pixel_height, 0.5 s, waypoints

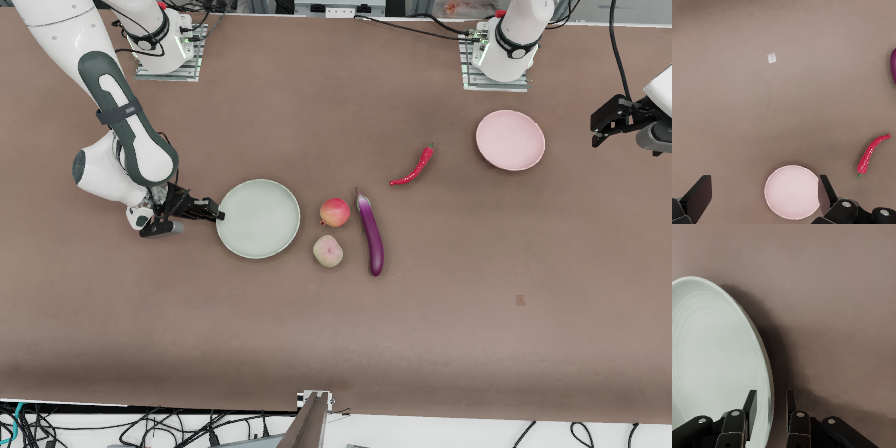R -316 1019 359, 55 83 -2, -83 55 3, 28. L 469 577 324, 6 100 -2, -97 6 22, 89. Camera 1051, 0 95 32, 100 0 0

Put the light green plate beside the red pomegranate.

R218217028500500500497
